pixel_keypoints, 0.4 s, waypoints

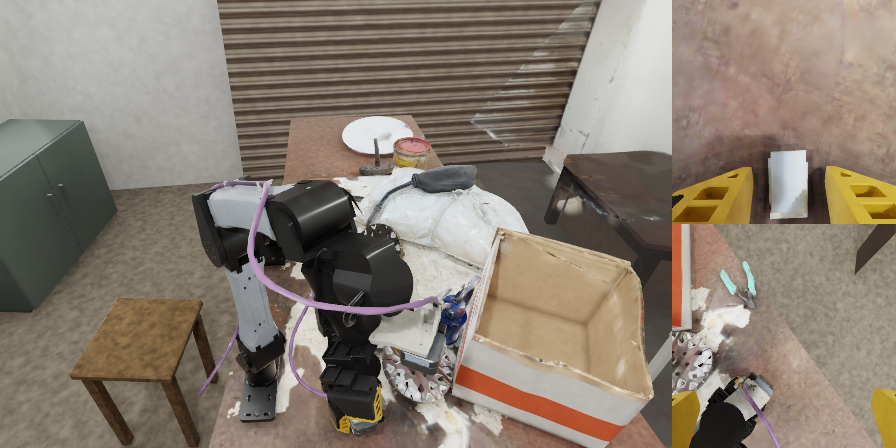R 68 196 523, 44 83 34, -45 53 -72, 93. L 41 385 792, 16 97 19, -94 21 -27, 36. Camera 798, 0 -81 -59

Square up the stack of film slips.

R513621500567677503535787497 L512713502506803502535788504
